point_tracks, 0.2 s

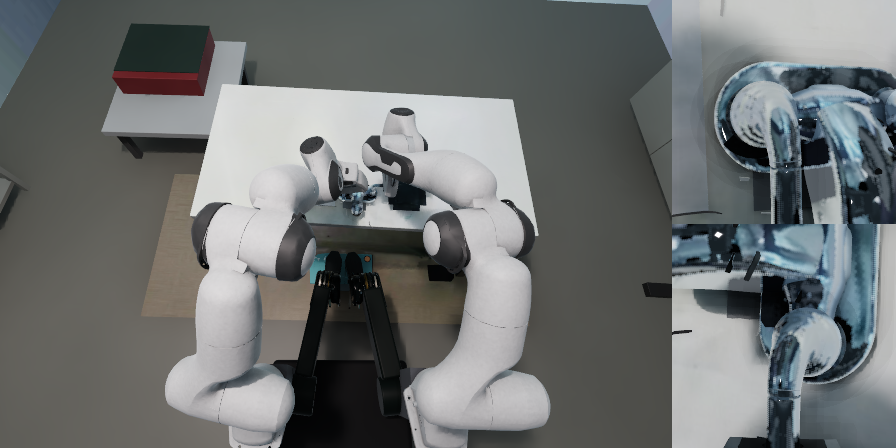R 170 -130 1228, -6 67 74, 2 -74 68, 12. L 20 -96 1201, 30 41 86, 95 -6 -30, 40. Camera 1127, 2 -41 -91
0: (391.9, 157.6, 1.140)
1: (386.0, 189.1, 1.217)
2: (385.3, 182.9, 1.239)
10: (330.6, 176.6, 1.098)
11: (350.4, 194.6, 1.192)
12: (333.4, 196.1, 1.210)

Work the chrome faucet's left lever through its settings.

0: (390.4, 155.9, 1.144)
1: (386.0, 186.2, 1.226)
2: (385.6, 182.3, 1.240)
10: (331.5, 176.2, 1.104)
11: (351.0, 194.0, 1.198)
12: (334.1, 195.6, 1.216)
